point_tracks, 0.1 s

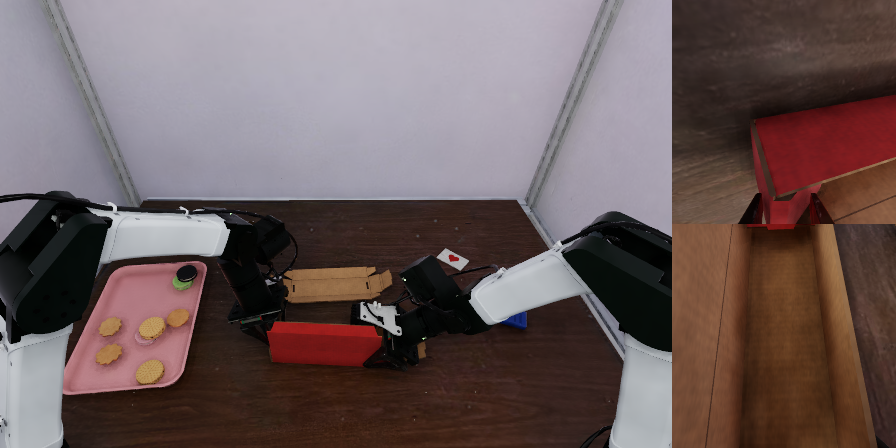R 64 241 730, -71 51 48, 5 -64 77, 62. L -113 215 713, 32 86 40, 94 -25 -21, 29. Camera 665, 0 -77 -64
0: (420.3, 324.7, 0.673)
1: (369.7, 368.6, 0.698)
2: (369.1, 330.6, 0.761)
10: (250.0, 287.4, 0.665)
11: (288.0, 335.3, 0.708)
12: (264.3, 340.2, 0.718)

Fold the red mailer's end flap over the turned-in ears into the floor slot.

0: (418.7, 326.1, 0.670)
1: (368.6, 369.8, 0.698)
2: (368.1, 332.8, 0.758)
10: (267.1, 288.1, 0.668)
11: (288.5, 338.1, 0.722)
12: (265.2, 338.5, 0.726)
